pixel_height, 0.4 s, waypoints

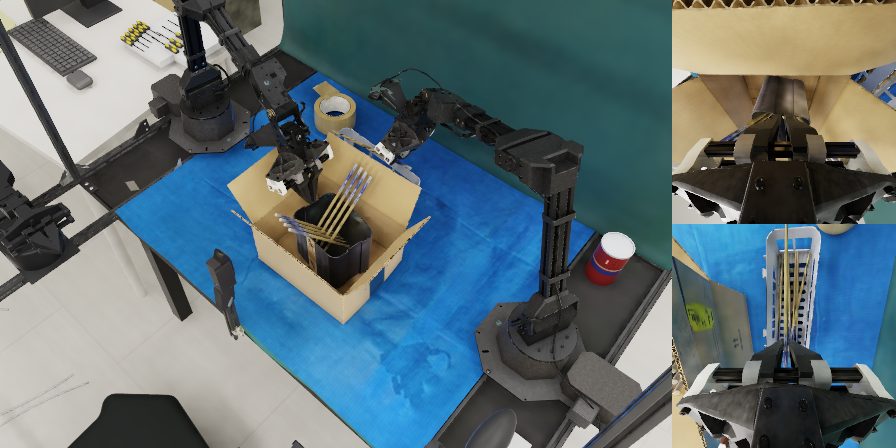R 126 946 920, -32 94 13, 68 14 72, 4. L -57 931 793, 21 94 -25, 65 5 75, 0. Camera 1074, 0 79 61, 100 0 0

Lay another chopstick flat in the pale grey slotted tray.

R389182058505499498496 L310198139502499502500
